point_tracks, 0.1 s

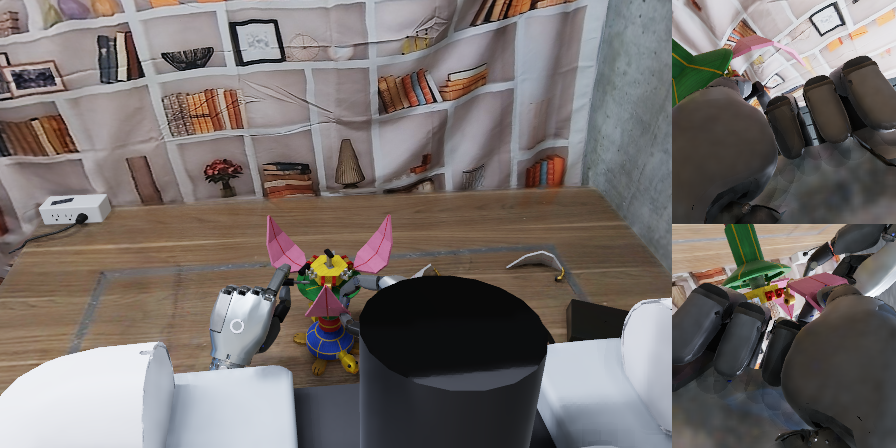R 4 132 823, -85 27 45, -5 82 -58, 2, tips -26 -166 220, -24 -173 221, -7 -148 128, 12 -151 122, 32 -151 116. L -82 96 910, 30 -41 86, -13 -91 -38, 10, tips -36 158 226, -38 176 227, -12 147 136, 10 150 133, 29 151 125. Camera 813, 0 -81 -59
0: (411.9, 294.9, 0.770)
1: (339.0, 305.1, 0.829)
2: (338.4, 318.2, 0.817)
3: (-0.026, -0.166, 0.220)
4: (-0.024, -0.173, 0.221)
5: (-0.007, -0.148, 0.128)
6: (0.012, -0.151, 0.122)
7: (0.032, -0.151, 0.116)
10: (255.7, 322.5, 0.806)
11: (285.3, 274.0, 0.904)
12: (288.3, 289.8, 0.915)
13: (-0.036, 0.158, 0.226)
14: (-0.038, 0.176, 0.227)
15: (-0.012, 0.147, 0.136)
16: (0.010, 0.150, 0.133)
17: (0.029, 0.151, 0.125)

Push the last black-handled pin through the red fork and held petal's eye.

0: (411.6, 294.4, 0.770)
1: (338.5, 305.0, 0.829)
2: (337.9, 317.0, 0.817)
3: (-0.027, -0.165, 0.221)
10: (257.4, 324.1, 0.807)
11: (287.8, 277.5, 0.906)
12: (289.8, 288.0, 0.914)
16: (0.010, 0.149, 0.133)
